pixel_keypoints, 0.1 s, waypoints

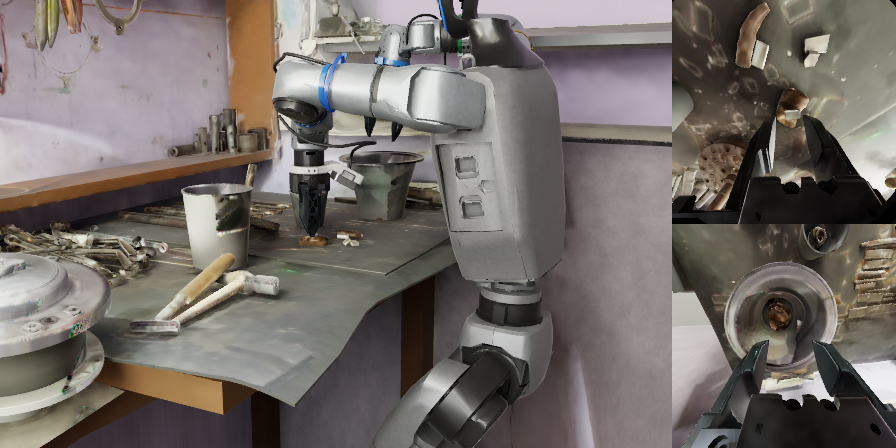R 87 -173 1343, -15 97 21, -81 -24 53, 50. L -42 7 1159, 1 98 20, 19 19 -96, 31. Camera 272, -1 -98 -21

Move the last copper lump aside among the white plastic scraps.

R556270500562371499529360501 L475391495479504499475497493
